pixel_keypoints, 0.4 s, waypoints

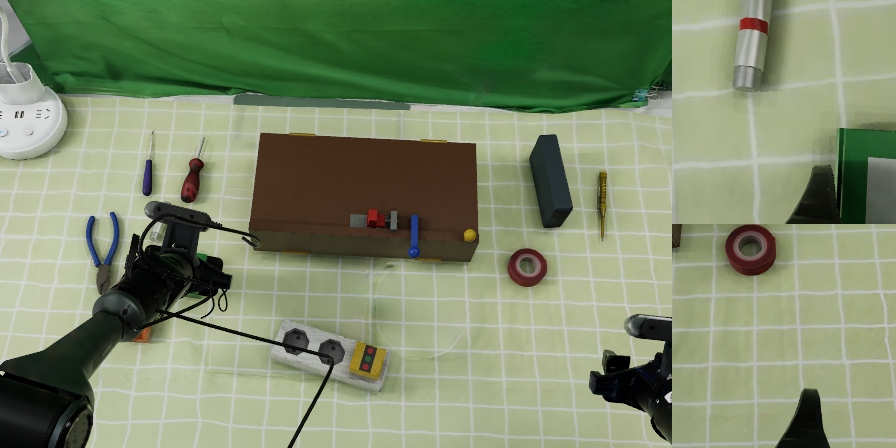R 354 163 861, 4 -18 98, 100 5 -3, 55. L -215 63 1062, -2 -2 100, 98 20 3, 57. Camera 1027, 0 -42 -91

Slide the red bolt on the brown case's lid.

R839769500763702500831708500 L334573475379571478323554478
